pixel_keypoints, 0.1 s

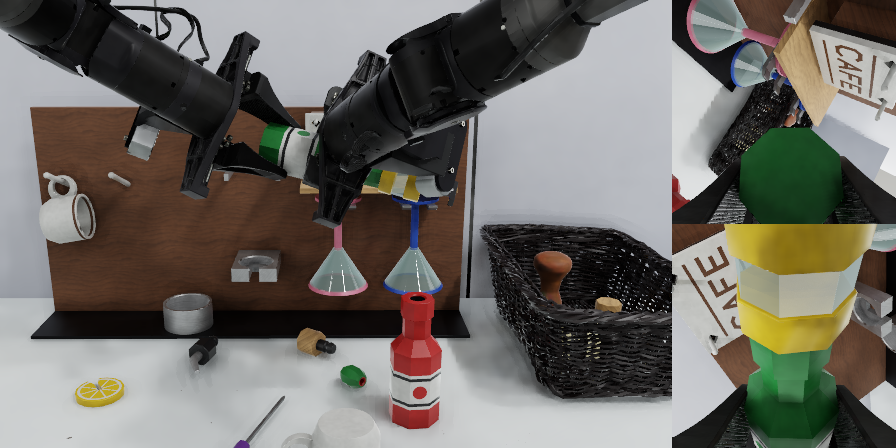R -13 -65 675, -37 16 91, -26 93 -27, 44. L -57 -75 681, 71 37 60, 26 -93 27, 44. Camera 355, 0 -96 -28

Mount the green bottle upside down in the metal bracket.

R539347500495366498480437503 L341297500450352497435422502
